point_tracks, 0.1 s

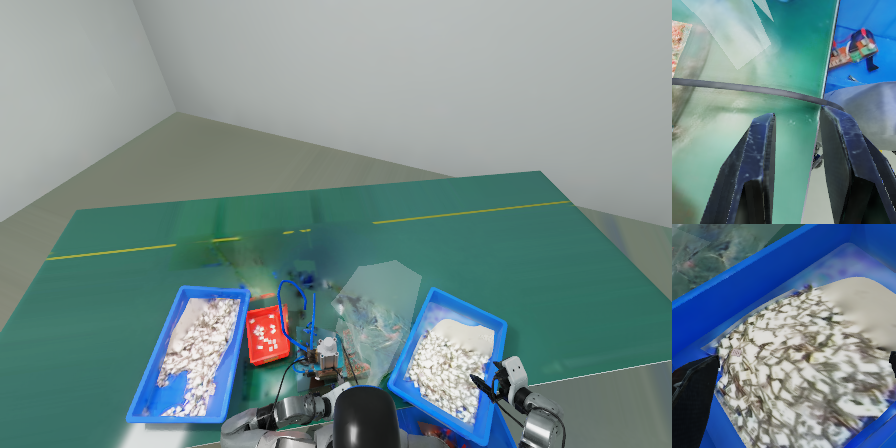R 419 412 823, -37 -14 92, 92 -21 34, 82. L 50 544 884, 73 29 62, 35 62 -71, 18. Camera 1094, 2 -67 -74
0: (525.7, 399.9, 0.713)
1: (470.8, 377.3, 0.806)
2: (497.9, 363.6, 0.840)
10: (322.3, 407.3, 0.811)
11: (355.0, 410.3, 0.871)
12: (350.1, 397.0, 0.898)

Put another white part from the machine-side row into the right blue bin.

0: (525.7, 400.0, 0.713)
1: (470.7, 377.4, 0.806)
2: (497.8, 363.6, 0.840)
10: (318.5, 409.3, 0.812)
11: (351.9, 410.4, 0.873)
12: (346.7, 397.4, 0.900)
